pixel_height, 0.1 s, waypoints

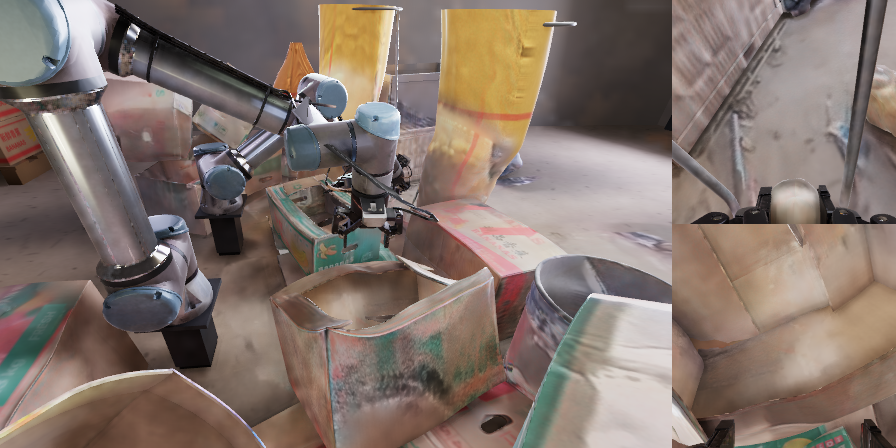R 67 442 619, -1 98 20, -100 -1 0, 88. L 312 679 1421, 39 71 58, 63 25 -74, 34. Camera 803, 0 53 85, 100 0 0

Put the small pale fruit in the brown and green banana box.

R365245361 L395178204482494501490
